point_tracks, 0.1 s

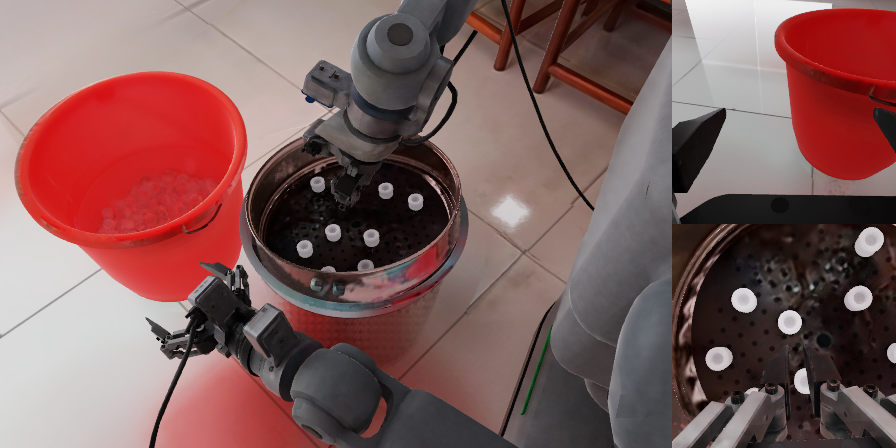R 12 -20 876, -16 52 84, 47 -71 53, 12. L -222 91 810, -76 -31 57, 60 -68 42, 101. Camera 1078, 0 -57 -82
0: (360.1, 161.3, 0.775)
1: (339.0, 218.1, 0.867)
2: (349.2, 202.9, 0.884)
10: (231.3, 326.2, 0.741)
11: (204.5, 259.0, 0.835)
12: (141.1, 323.6, 0.784)

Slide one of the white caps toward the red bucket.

0: (359.3, 163.2, 0.775)
1: (338.4, 219.8, 0.867)
2: (348.7, 204.7, 0.884)
